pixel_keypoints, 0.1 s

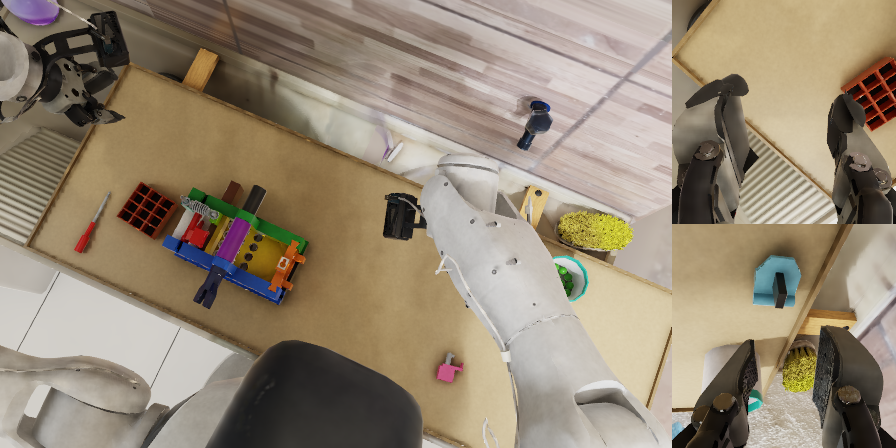R 215 -4 964, 24 10 96, 13 -99 7, 35. L -339 -183 909, 39 4 92, 37 91 -20, 45. Camera 1060, 0 -21 -98

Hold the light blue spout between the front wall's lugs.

R632465509631519503639466507 L208287500281348500268288500
